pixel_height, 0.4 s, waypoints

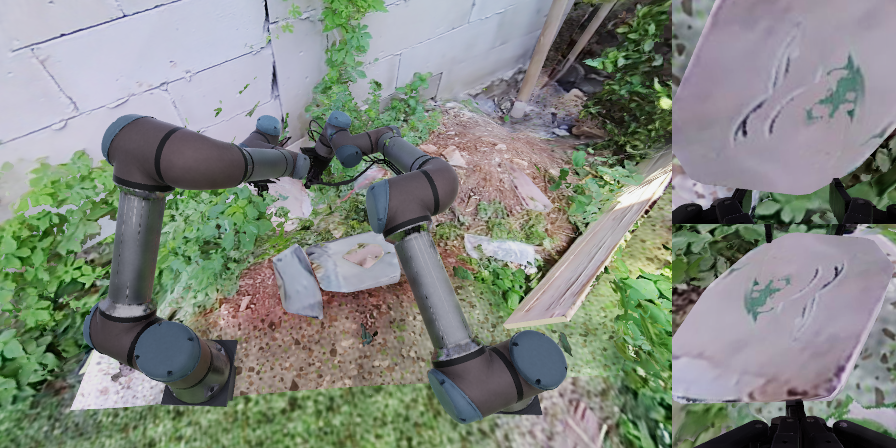R -130 1116 899, -42 89 -18, -35 2 94, 0. L -306 1088 844, -28 95 -12, 29 -3 -96, 65. Camera 1123, -2 84 54, 100 2 0

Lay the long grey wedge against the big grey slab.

R305184022500499501500 L260190046501500499499
